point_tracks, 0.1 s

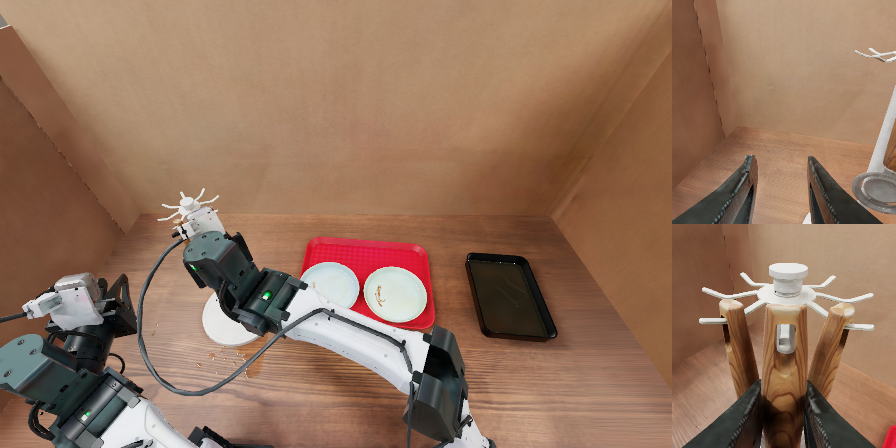R -249 31 574, -56 -43 71, 81 -45 37, 24. L -394 106 524, -22 -68 70, 98 -17 14, 33. Camera 808, -1 -69 -72
0: (225.4, 274.4, 0.490)
1: (195.5, 245.7, 0.566)
2: (217.8, 235.0, 0.583)
10: (87.1, 351.0, 0.440)
11: (128.3, 281.5, 0.528)
12: (95.8, 287.4, 0.521)

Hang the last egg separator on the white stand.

0: (224.6, 272.4, 0.497)
1: (196.5, 244.6, 0.575)
2: (216.7, 234.7, 0.590)
10: (87.1, 351.0, 0.440)
11: (128.4, 281.5, 0.528)
12: (95.7, 287.3, 0.521)
